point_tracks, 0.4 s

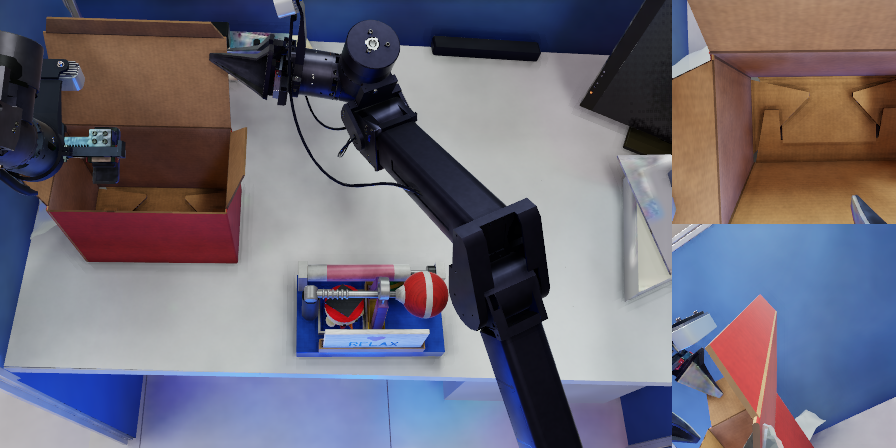R -141 -200 778, -98 -13 -13, -4 -55 83, 3. L -313 -69 744, -4 6 100, 100 0 4, 87. Camera 868, 5 -43 -90
0: (317.7, 75.3, 0.794)
1: (219.4, 62.6, 0.769)
2: (221.4, 56.4, 0.788)
10: (19.7, 146.0, 0.625)
11: (113.1, 165.2, 0.746)
12: (20.2, 164.8, 0.742)

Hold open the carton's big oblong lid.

0: (317.6, 75.4, 0.794)
1: (219.3, 62.3, 0.770)
2: (221.2, 56.8, 0.786)
10: (19.0, 145.3, 0.625)
11: (111.5, 164.0, 0.747)
12: (16.9, 163.3, 0.741)
